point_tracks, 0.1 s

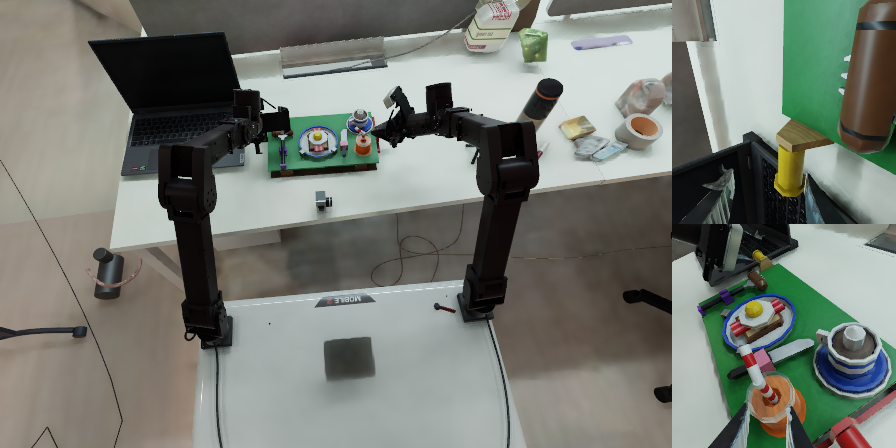R 113 -255 1003, -84 -3 54, 42 -66 63, 23. L -231 -307 1078, -6 -38 93, 7 92 38, 45. Camera 886, -2 -46 -89
0: (419.8, 125.4, 0.939)
1: (374.6, 134.5, 0.990)
2: (380.1, 126.8, 1.017)
10: (250.7, 124.3, 0.967)
11: (258.9, 130.5, 1.090)
12: (255.6, 107.7, 1.065)

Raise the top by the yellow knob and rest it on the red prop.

0: (421.5, 125.7, 0.932)
1: (375.4, 129.7, 0.981)
2: (382.8, 124.1, 1.012)
10: (250.7, 124.3, 0.966)
11: (258.8, 130.4, 1.090)
12: (255.5, 107.7, 1.065)
